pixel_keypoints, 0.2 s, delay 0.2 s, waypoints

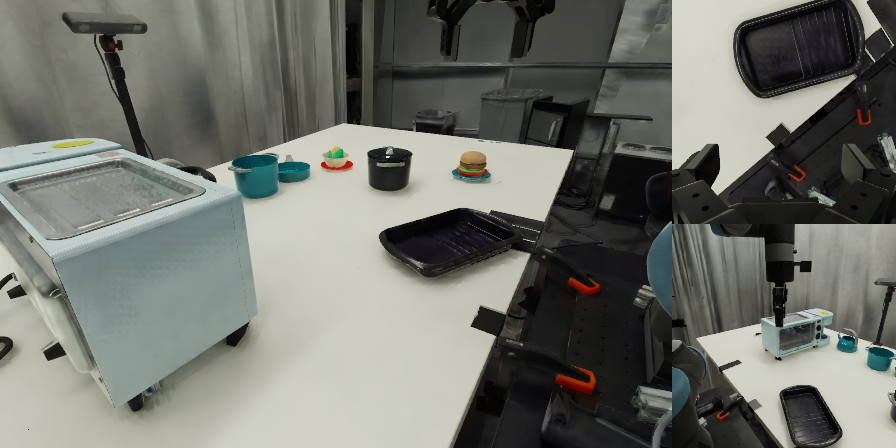R 180 -206 438, 4 89 45, 97 -13 18, 85. Camera 348, -3 -89 -45

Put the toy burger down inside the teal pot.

R662123630
